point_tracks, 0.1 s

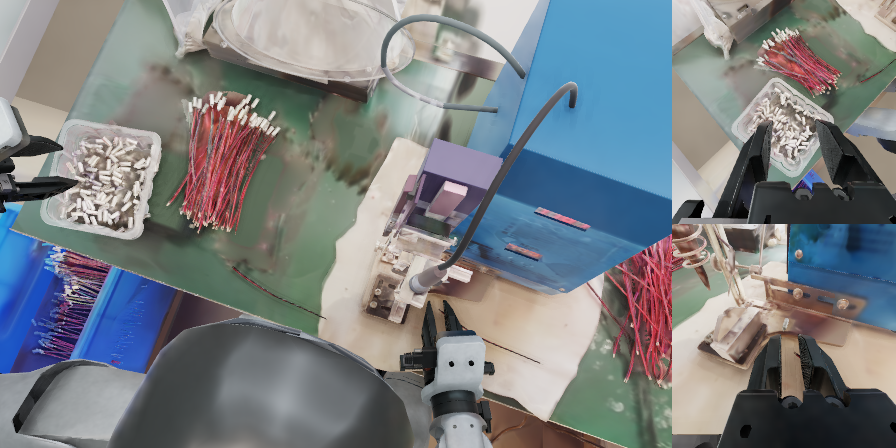R 121 104 681, -4 -81 59, 100 -4 1, 14. L -296 -64 610, 58 -12 81, 46 87 -20, 40. Camera 712, 0 -21 -98
0: (452.7, 409.5, 0.611)
1: (422.7, 310.5, 0.681)
2: (450.8, 309.3, 0.682)
10: (-66.3, 169.1, 0.512)
11: (72.0, 188.5, 0.604)
12: (51.8, 141.3, 0.616)

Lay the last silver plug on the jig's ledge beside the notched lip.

0: (449.9, 396.0, 0.616)
1: (420.8, 298.8, 0.686)
2: (447.8, 297.7, 0.686)
10: (-66.2, 169.2, 0.513)
11: (72.1, 188.5, 0.604)
12: (51.9, 141.3, 0.616)
